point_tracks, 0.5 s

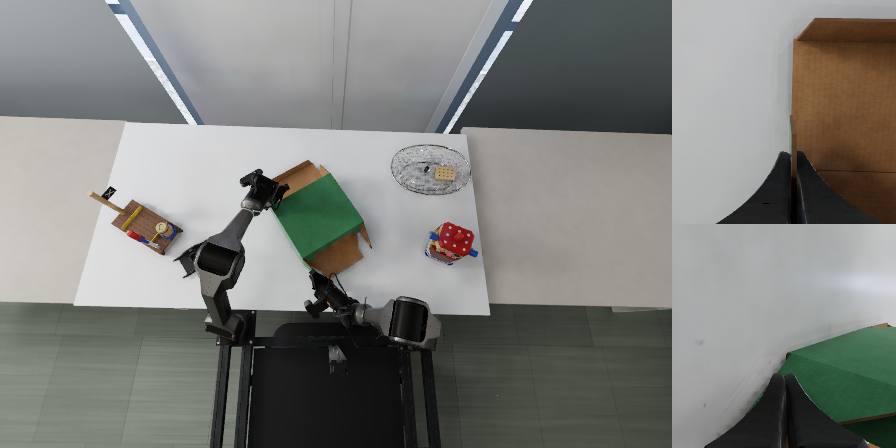R -79 181 1062, -55 -35 76, -40 -69 -61, 0. L -242 -76 1090, -19 13 97, 83 -51 23, 3. Camera 1108, 3 -32 -95
0: (331.8, 295.0, 0.971)
1: (314.3, 278.4, 1.068)
2: (311.7, 275.0, 1.056)
10: (266.3, 195.0, 0.973)
11: (270.2, 200.9, 1.093)
12: (264.5, 204.1, 1.087)

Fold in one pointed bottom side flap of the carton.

0: (335.3, 275.0, 0.992)
1: (318.5, 259.9, 1.090)
2: (316.2, 256.3, 1.078)
10: (266.1, 196.0, 0.983)
11: (268.1, 201.9, 1.101)
12: (262.9, 204.1, 1.096)
